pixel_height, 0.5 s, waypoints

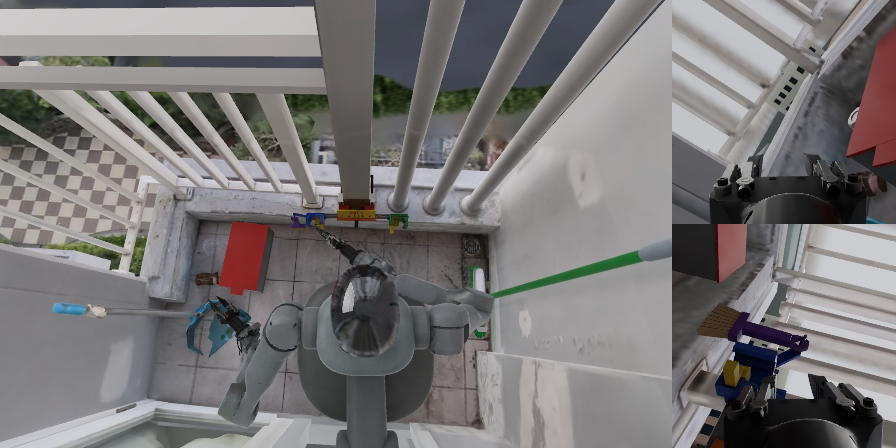R -160 1482 386, -77 10 63, -24 -96 -14, 36. L -617 1613 127, -72 4 69, 41 82 39, 45. Camera 1834, -6 96 27, 100 7 0

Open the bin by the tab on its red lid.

R332235289463503496498 L218301205476526517499
